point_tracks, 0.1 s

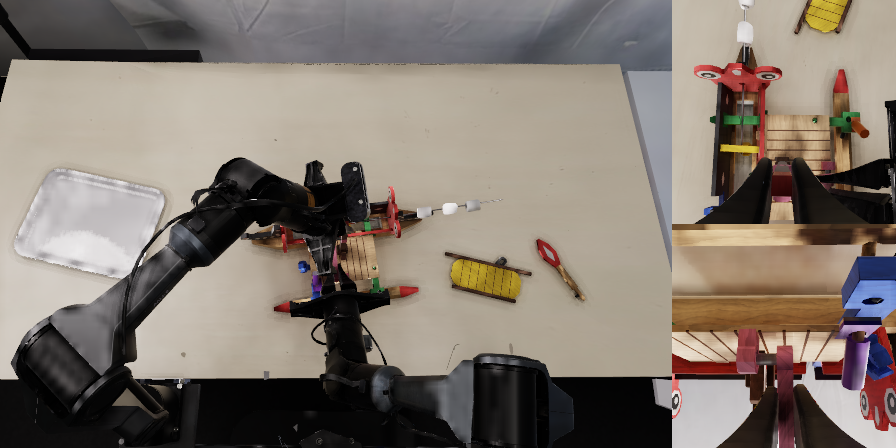R 0 87 859, -11 -64 76, -99 12 -4, 7. L 13 3 747, 48 18 86, 13 95 -27, 9. Camera 933, 2 -34 -94
0: (344.4, 328.5, 0.768)
1: (343.8, 272.7, 0.859)
2: (328.3, 274.7, 0.858)
10: (302.1, 209.6, 0.644)
11: (345.6, 234.7, 0.743)
12: (343.1, 216.9, 0.751)

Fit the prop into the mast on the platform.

0: (345.6, 328.4, 0.768)
1: (343.6, 273.1, 0.860)
2: (332.3, 274.4, 0.859)
10: (302.1, 209.6, 0.644)
11: (345.2, 232.0, 0.744)
12: (343.5, 219.5, 0.749)
